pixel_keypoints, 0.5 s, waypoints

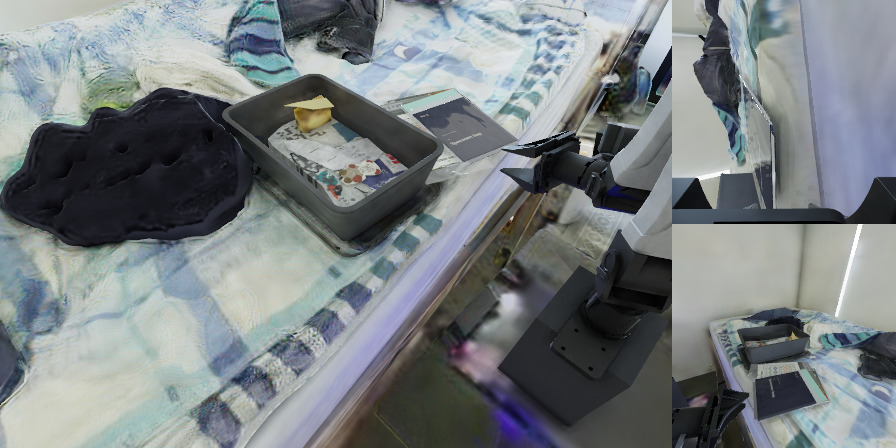R 339 -126 827, -48 -40 78, 16 83 53, 44. Camera 612, 0 -65 -76

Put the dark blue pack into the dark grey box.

R709415533658365528657412530
